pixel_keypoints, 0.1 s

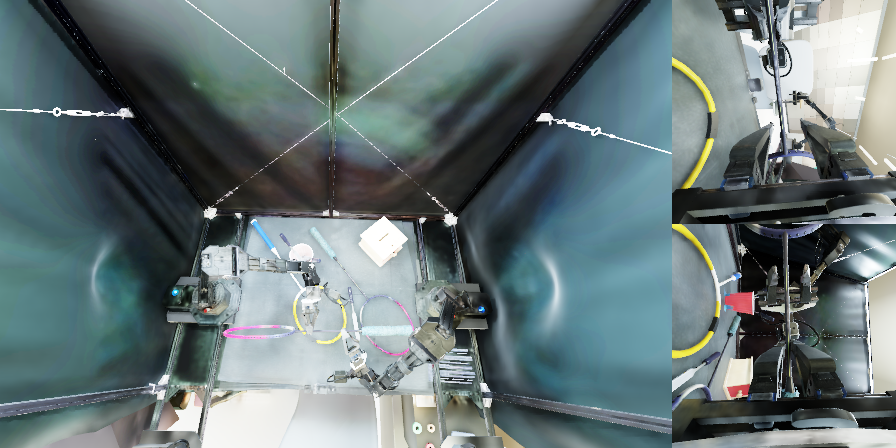R 28 386 1009, -55 -82 15, -1 -17 -98, 7. L -90 378 1003, 9 98 -18, -5 -18 -98, 37. Camera 1242, 2 -45 -89

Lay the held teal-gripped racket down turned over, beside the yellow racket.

R527705500508660495508662505 L472609505474663500476658510
